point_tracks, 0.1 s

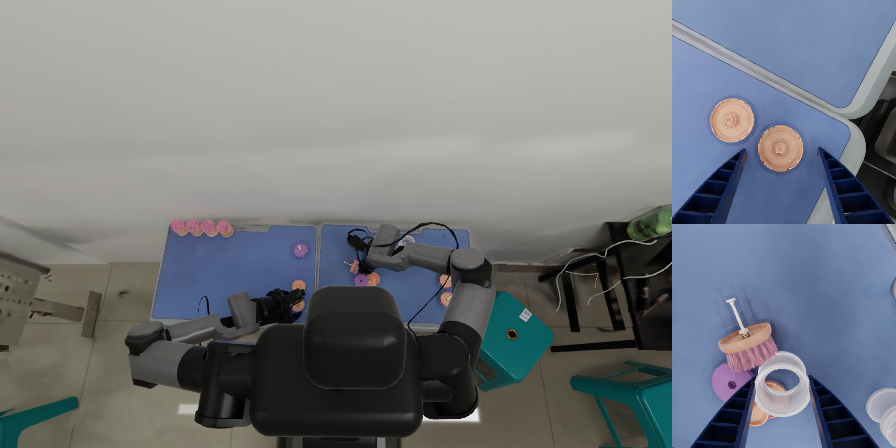R 121 151 1342, -9 27 96, 66 -71 27, 46. L -150 290 1298, 44 9 89, 48 82 -32, 65. Camera 1364, -1 -36 -93
0: (374.7, 258.8, 1.227)
1: (362.7, 271.1, 1.333)
2: (373.9, 258.1, 1.351)
10: (274.7, 308.7, 1.190)
11: (299.7, 315.2, 1.284)
12: (289.3, 294.1, 1.311)

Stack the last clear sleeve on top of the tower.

0: (376.0, 256.1, 1.194)
1: (367.7, 264.3, 1.307)
2: (371.1, 260.2, 1.312)
10: (274.7, 308.7, 1.191)
11: (299.7, 315.2, 1.284)
12: (289.3, 294.1, 1.311)
